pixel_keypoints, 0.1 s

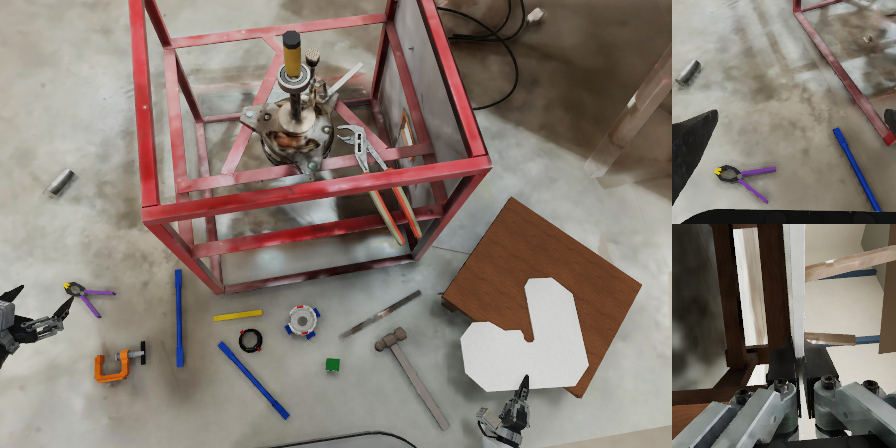R 456 371 1107, 41 -85 32, 5 -33 -94, 4. L -569 133 911, 14 -56 82, 98 21 -2, 101. Camera 1297, 5 -33 -94

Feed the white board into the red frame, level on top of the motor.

R678805480690729478693729484
